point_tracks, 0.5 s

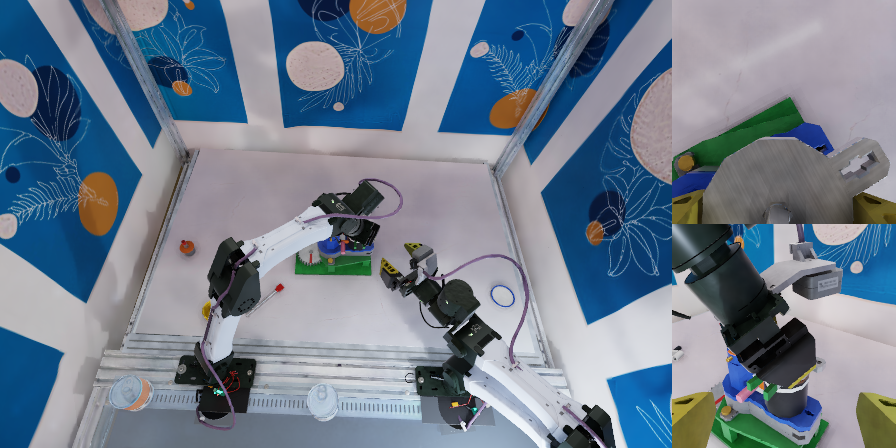R 148 78 849, -57 -68 47, 82 -46 33, 68. L 62 11 969, 23 11 97, 87 42 -25, 60. Camera 991, 3 -55 -84
0: (431.1, 294.4, 0.793)
1: (382.7, 265.3, 0.834)
2: (410.4, 247.5, 0.863)
10: (350.2, 223.3, 0.853)
11: (371.4, 234.1, 0.959)
12: (345.8, 221.9, 0.979)

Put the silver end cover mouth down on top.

0: (431.1, 294.4, 0.793)
1: (382.8, 265.2, 0.834)
2: (410.4, 247.5, 0.863)
10: (350.0, 223.6, 0.853)
11: (376.4, 236.7, 0.955)
12: (340.7, 220.0, 0.984)
